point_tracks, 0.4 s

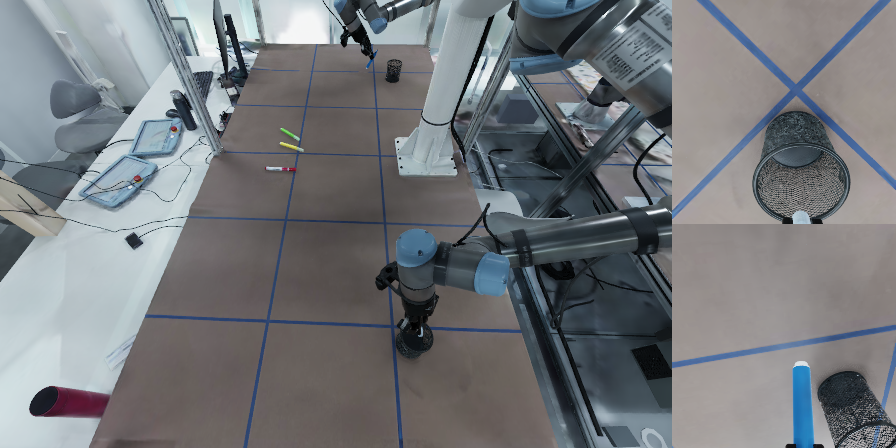R 198 -932 1572, 58 44 69, 14 -89 45, 14. L 216 268 736, 21 74 64, 74 -55 39, 14. Camera 923, 0 -58 -82
0: (360.6, 36.6, 1.489)
1: (371.5, 57.8, 1.565)
2: (372.0, 54.0, 1.580)
10: (418.0, 301.3, 0.659)
11: (423.3, 322.8, 0.742)
12: (415.0, 331.9, 0.729)

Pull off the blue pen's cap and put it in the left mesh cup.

0: (380.5, 26.3, 1.524)
1: (393.1, 44.8, 1.593)
2: (392.6, 43.1, 1.604)
10: (418.0, 301.2, 0.659)
11: (421.6, 324.6, 0.740)
12: (416.8, 330.0, 0.732)
